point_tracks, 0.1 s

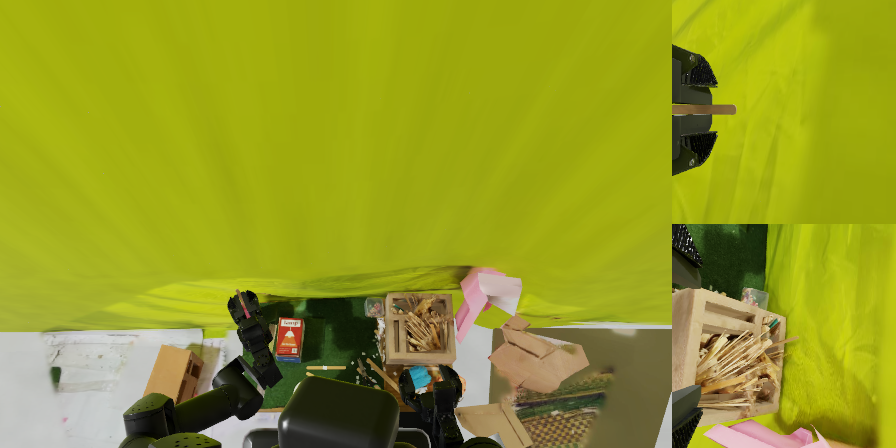R 235 383 1363, -12 -51 85, 99 -12 6, 82. L -268 207 1412, -41 -63 66, 90 -39 18, 9. Camera 1600, 1 -41 -91
0: (434.9, 400.8, 1.260)
1: (403.9, 367.6, 1.359)
2: (440.8, 362.5, 1.366)
10: (253.4, 330.6, 1.333)
11: (245.3, 295.5, 1.414)
12: (235.8, 299.8, 1.409)

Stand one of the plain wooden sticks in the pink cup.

10: (255.2, 333.5, 1.359)
11: (246.0, 299.4, 1.440)
12: (238.7, 302.8, 1.435)
